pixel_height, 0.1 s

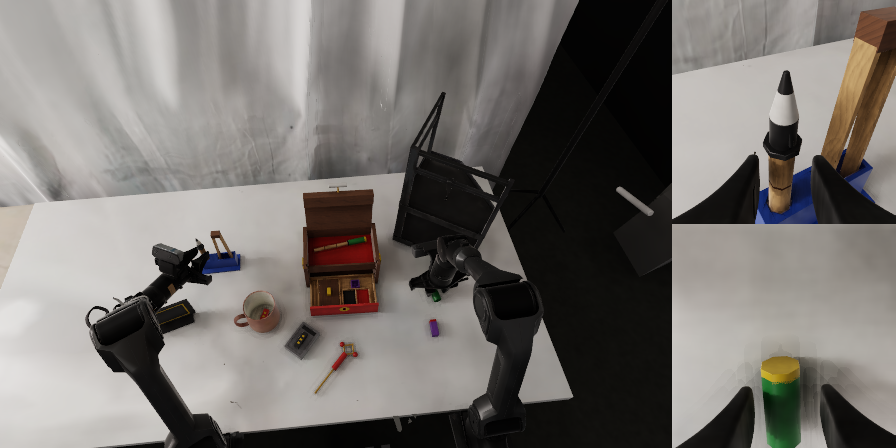R 256 1036 492, 1 100 -1, 97 0 26, 39. L -382 966 567, 38 34 86, 92 -2 -40, 32. Camera 1057, -1 82 57, 100 1 0

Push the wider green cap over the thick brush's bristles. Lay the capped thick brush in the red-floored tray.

R433290014500500501501 L201252087500499502501
